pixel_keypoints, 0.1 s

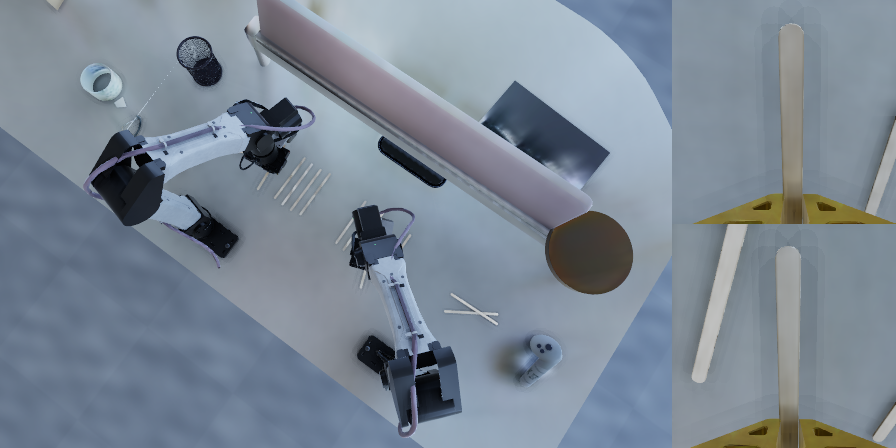R 83 87 917, 0 14 99, 96 27 -4, 5. L -165 -157 939, 0 14 99, 87 48 -6, 5. Camera 964, -1 -12 -99

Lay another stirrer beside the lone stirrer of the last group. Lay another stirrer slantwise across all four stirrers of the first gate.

R549548483540549486546552486 L435389488446414490441407490
